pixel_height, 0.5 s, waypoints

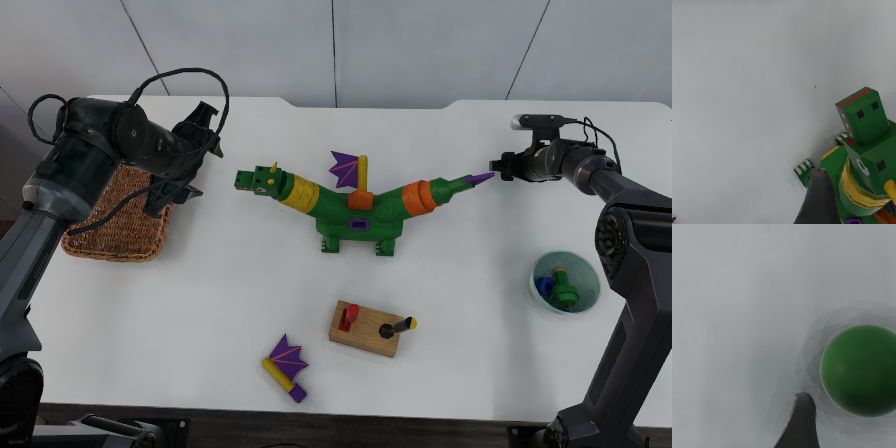R 359 808 522, 1 87 48, 100 0 -2, 63. L -211 572 373, 13 92 36, 49 -38 79, 56. Camera 855, -2 90 44, 100 3 0

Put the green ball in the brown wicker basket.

R521164054503499500501 L203171282500500500501
